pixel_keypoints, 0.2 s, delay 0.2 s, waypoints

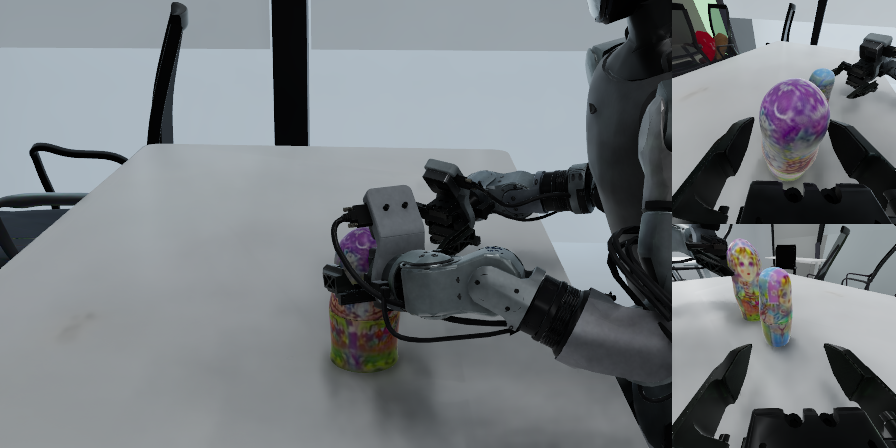R 98 31 1146, -67 44 -60, -73 -21 65, 81. L 33 50 942, -32 -4 95, 94 -11 31, 80. Camera 460, 0 -95 -32

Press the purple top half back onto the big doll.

R626479500606550498544523501 L590605460588574466495593465
